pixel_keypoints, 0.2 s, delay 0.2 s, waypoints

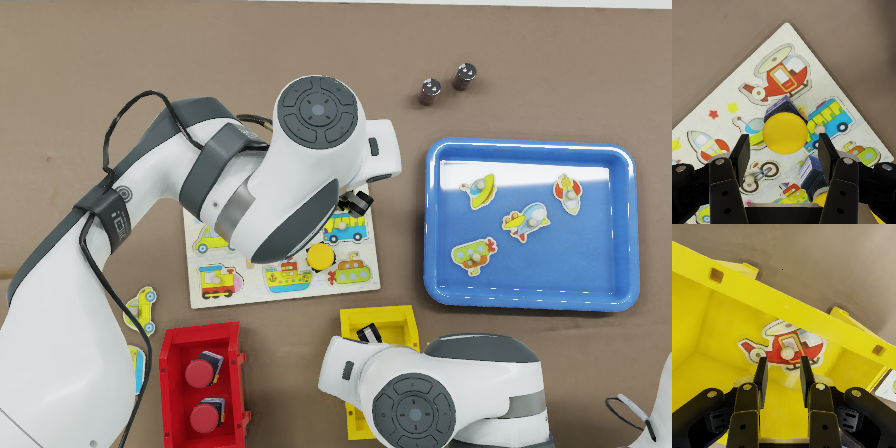R 72 210 802, 1 15 99, -47 -87 13, 30. L -17 -46 793, 0 15 99, 82 56 -8, 59. Camera 867, 1 -14 -99

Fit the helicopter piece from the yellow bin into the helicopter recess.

R553726509551730509537689507 L487424500511473501469432500
